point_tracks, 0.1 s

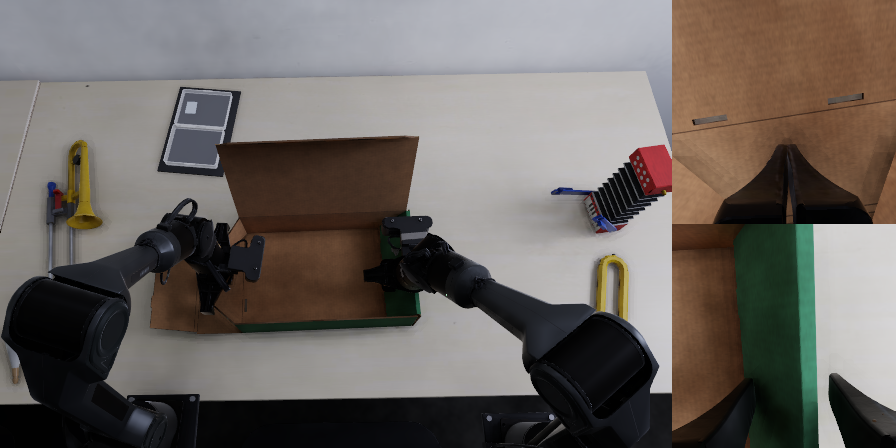R 128 96 894, 0 20 98, 100 -5 1, 54. L -206 105 926, 6 41 91, -8 91 -40, 0. Camera 911, -1 -39 -92
0: (417.2, 269.3, 0.776)
1: (386.3, 277.8, 0.894)
2: (426.8, 275.6, 0.894)
10: (207.8, 257.7, 0.816)
11: (225.9, 284.7, 0.922)
12: (227.7, 274.5, 0.930)

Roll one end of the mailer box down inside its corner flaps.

0: (417.3, 268.3, 0.778)
1: (386.1, 276.2, 0.895)
2: (426.9, 273.9, 0.896)
10: (209.4, 262.3, 0.823)
11: (226.2, 290.5, 0.927)
12: (228.1, 280.4, 0.936)
